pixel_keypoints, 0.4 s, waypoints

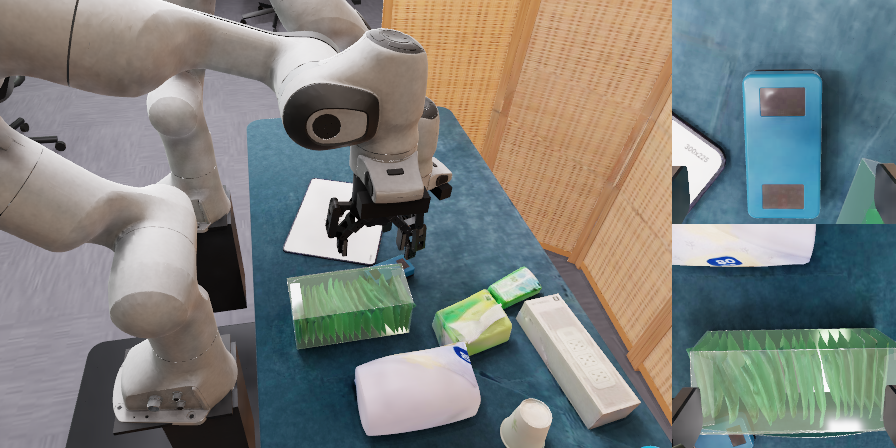R 57 37 771, -3 75 66, -98 10 -16, 85. L 133 38 1048, -2 74 68, 45 61 -65, 85. Camera 839, 1 -74 -67

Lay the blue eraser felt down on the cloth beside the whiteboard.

L568463499577552497550503501
